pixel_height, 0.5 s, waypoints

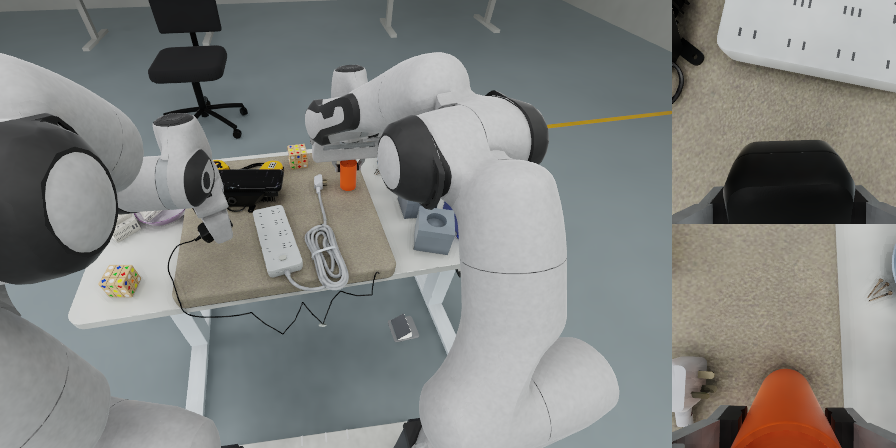R 35 612 816, 1 100 0, 99 -1 12, 44. L -285 601 572, 2 100 2, 51 0 -86, 49. Camera 728, 0 72 69, 100 0 0

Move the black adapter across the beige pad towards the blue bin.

R347168113500500501494 L214225136498500503494
